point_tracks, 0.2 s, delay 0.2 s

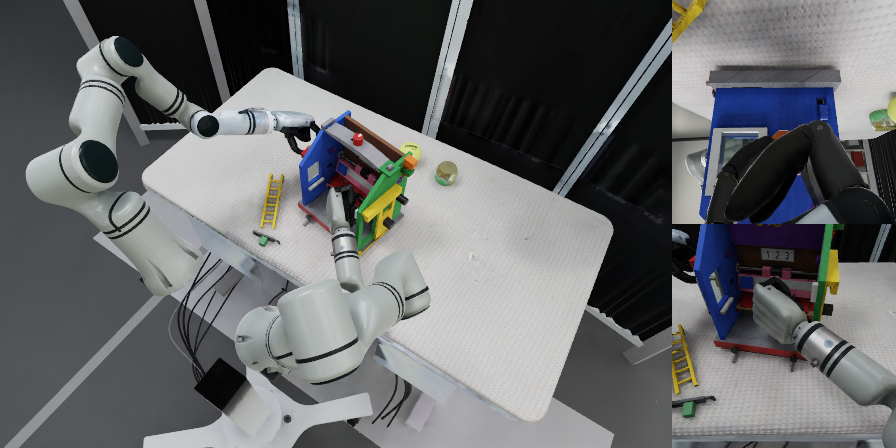R 71 -60 1110, 68 -17 71, -58 -72 39, 26, tips -16 97 110, -32 120 134, -29 87 77, -41 86 60, -60 81 54. L -66 -194 1156, 57 79 23, 69 -61 39, 18, tips 16 96 109, 41 111 136, 36 84 80, 48 85 63, 64 81 53. Camera 976, 0 -55 -83
0: (331.2, 207.3, 1.025)
1: (369.1, 207.0, 1.101)
2: (358.2, 194.5, 1.119)
3: (-0.016, 0.097, 0.110)
4: (-0.032, 0.120, 0.134)
5: (-0.029, 0.087, 0.077)
6: (-0.041, 0.086, 0.060)
7: (-0.060, 0.081, 0.054)
10: (284.5, 112.7, 1.128)
11: (316.3, 147.2, 1.163)
12: (306.0, 155.0, 1.148)
13: (0.016, 0.096, 0.109)
14: (0.041, 0.111, 0.136)
15: (0.036, 0.084, 0.080)
16: (0.048, 0.085, 0.063)
17: (0.064, 0.081, 0.053)

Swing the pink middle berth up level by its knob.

0: (329.4, 207.5, 1.017)
1: (364.5, 203.6, 1.098)
2: (359.7, 198.1, 1.106)
10: (284.5, 112.7, 1.128)
11: (313.9, 149.0, 1.160)
12: (308.6, 153.1, 1.152)
13: (0.016, 0.095, 0.109)
